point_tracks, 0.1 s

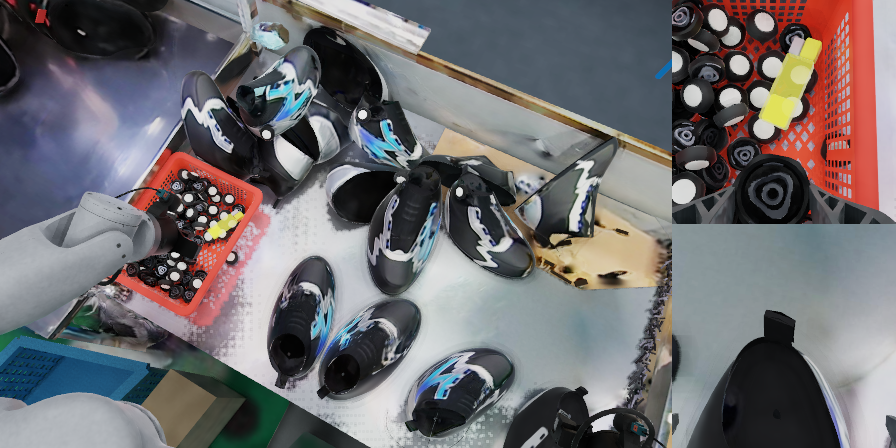R 416 328 801, 19 -10 98, 95 28 -15, 82. L -282 24 896, 12 2 99, 90 42 -12, 28. Camera 992, 0 -34 -94
0: (615.5, 465.5, 0.684)
1: (556.7, 412.2, 0.809)
2: (620.0, 433.3, 0.793)
10: (150.6, 237.7, 0.777)
11: (194.1, 242.7, 0.893)
12: (171.9, 231.8, 0.899)

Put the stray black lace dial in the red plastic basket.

0: (615.6, 465.5, 0.684)
1: (556.5, 412.2, 0.809)
2: (620.3, 433.4, 0.793)
10: (138.6, 247.0, 0.768)
11: (178.4, 247.4, 0.886)
12: (168.8, 243.3, 0.889)
